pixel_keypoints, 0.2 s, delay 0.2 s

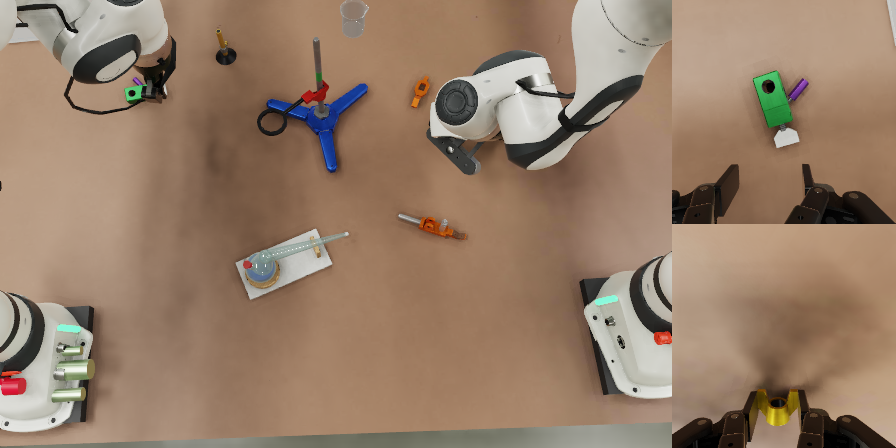R 342 -195 1185, 43 -2 90, -65 -70 29, 37. L -352 -288 1164, -10 16 98, 8 -98 17, 57. Camera 1067, -2 -34 -94

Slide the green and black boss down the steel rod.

R653347500667364505660355495 L313251514325262511327311516
